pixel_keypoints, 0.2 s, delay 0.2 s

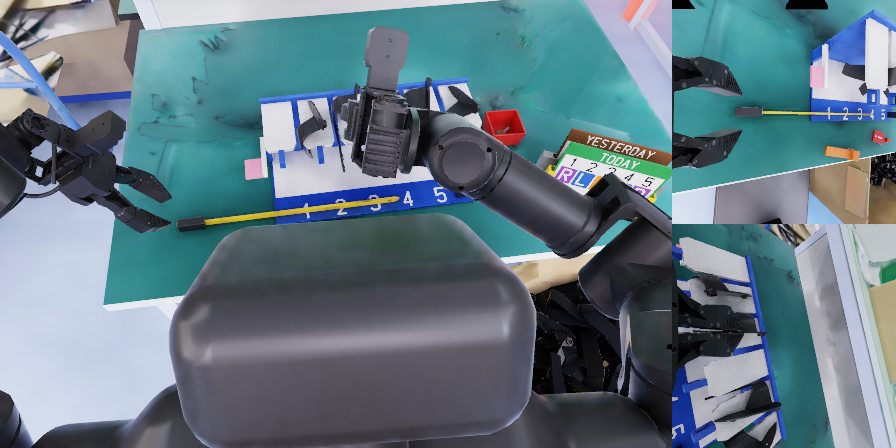R 36 -195 787, -13 -34 93, 98 8 17, 3. L -316 -24 824, 48 37 79, 15 86 -49, 52. Camera 775, 0 -50 -87

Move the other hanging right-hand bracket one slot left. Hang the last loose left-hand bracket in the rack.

R531343508514329508524330506 L269437500327508498328454502
